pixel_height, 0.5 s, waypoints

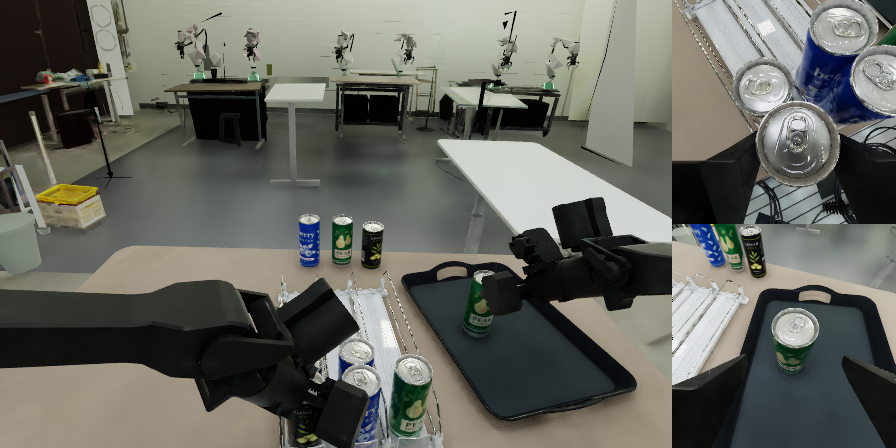R 311 409 537, -26 67 70, 94 0 35, 86. L -36 435 331, 21 86 48, 90 3 -44, 48. Camera 552, 1 47 88, 100 -2 0

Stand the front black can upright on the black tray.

R506289143500500500500 L304381157501500499458
